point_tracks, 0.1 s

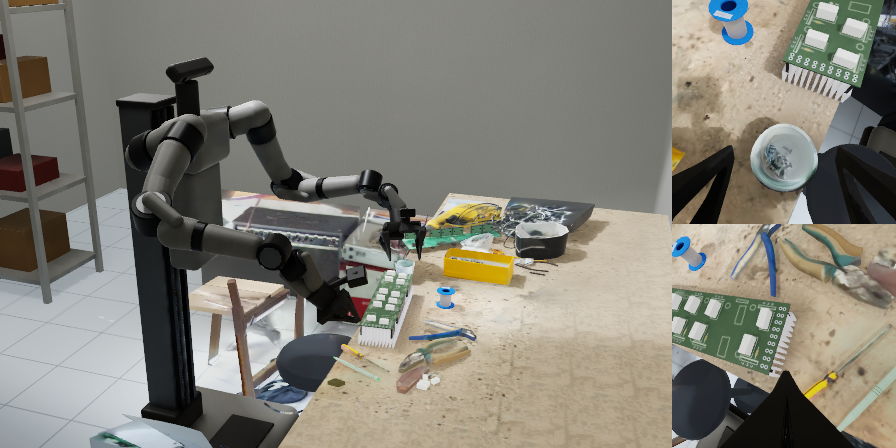R 43 210 1613, 69 56 47, 5 61 -79, 0. L 188 88 1999, 8 91 -41, -99 3 -11, 79. Camera 833, 0 -94 -34
0: (317.5, 291.2, 1.557)
1: (355.0, 315.8, 1.621)
2: (355.6, 322.3, 1.605)
10: (399.7, 216.5, 2.048)
11: (387.0, 256.8, 1.993)
12: (422.2, 255.4, 2.005)

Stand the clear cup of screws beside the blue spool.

0: (317.5, 291.2, 1.557)
1: (355.0, 315.9, 1.621)
2: (355.6, 322.3, 1.605)
10: (399.3, 219.8, 2.048)
11: (386.6, 260.5, 1.994)
12: (422.5, 258.7, 2.006)
